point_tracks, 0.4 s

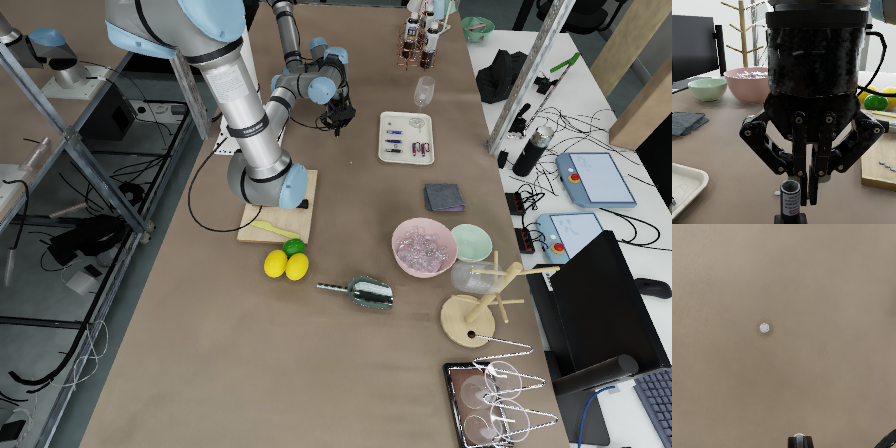R 3 -356 1367, -1 57 82, -96 22 -16, 7. L 3 -449 1386, 24 94 -23, -97 21 -15, 12. Camera 1011, 0 -57 -82
0: (337.1, 106.5, 1.269)
1: (340.2, 132.0, 1.369)
2: (333.4, 133.2, 1.365)
10: (329.5, 84.4, 1.413)
11: (332.9, 111.0, 1.383)
12: (340.6, 109.7, 1.388)

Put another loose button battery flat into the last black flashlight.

0: (337.3, 70.4, 1.221)
1: (339.7, 99.6, 1.321)
2: (334.5, 100.5, 1.318)
10: (329.5, 84.4, 1.413)
11: (334.3, 110.8, 1.384)
12: (339.2, 109.9, 1.387)
